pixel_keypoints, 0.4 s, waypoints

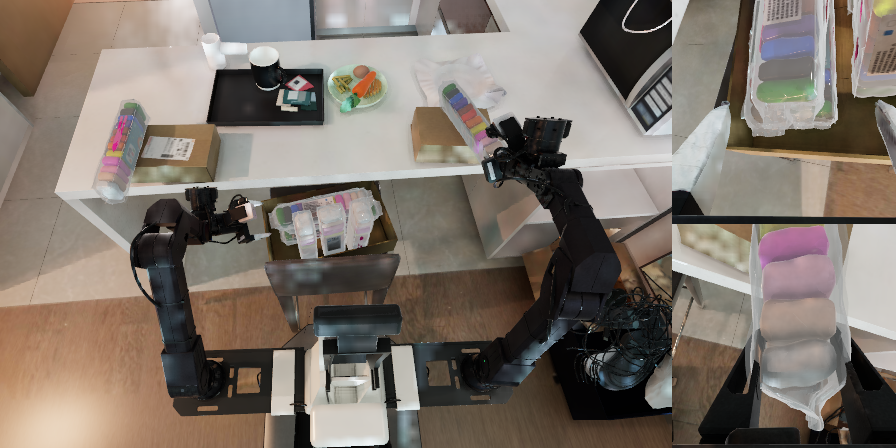R 372 -160 843, -4 -38 93, 91 -40 -12, 42. L -209 -16 1035, 74 -13 66, 29 94 -15, 86. Camera 844, 1 -48 -88

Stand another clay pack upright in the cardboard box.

R684414435651402443657390445 L342487388395491406375446406
